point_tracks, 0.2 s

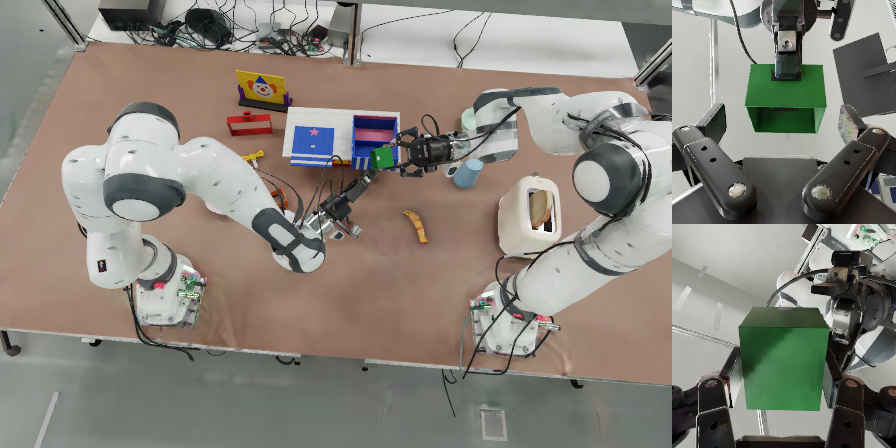R 141 -183 1041, -98 16 -10, 15 98 11, 54. L 98 -146 1038, 70 -71 0, -10 -10 99, 85. Camera 1190, 2 -40 -92
0: (428.4, 151.5, 1.053)
1: (385.0, 144.2, 1.037)
2: (388.7, 171.1, 1.045)
10: (341.1, 202.0, 1.038)
11: (368.3, 171.7, 1.090)
12: (375.5, 170.1, 0.986)

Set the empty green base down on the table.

0: (428.4, 151.5, 1.053)
1: (386.0, 151.5, 1.039)
2: (387.7, 163.8, 1.043)
10: (345.3, 199.2, 1.040)
11: (371.9, 169.4, 1.094)
12: (380.0, 167.2, 0.990)
